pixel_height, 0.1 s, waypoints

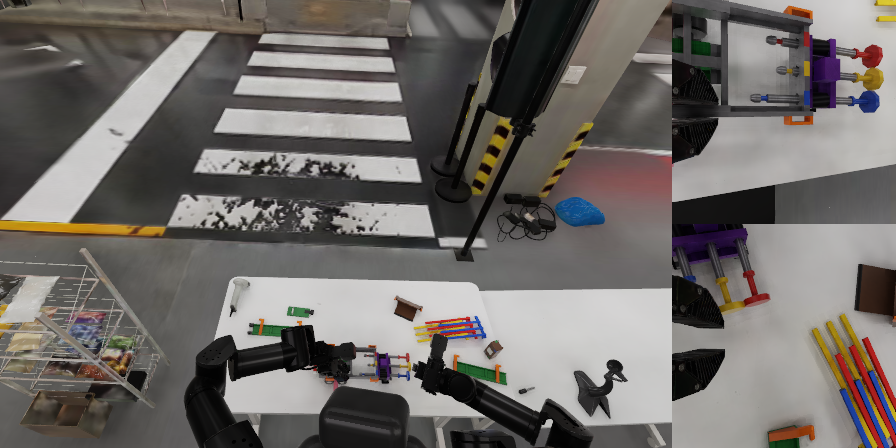R 365 1283 485, 11 90 42, 94 4 -33, 19. L 78 1311 476, 51 86 -1, -2 0 -100, 12. Camera 1398, 2 72 69, 100 -3 0

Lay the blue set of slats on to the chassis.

R427363111497538524499 L345374086500499500488
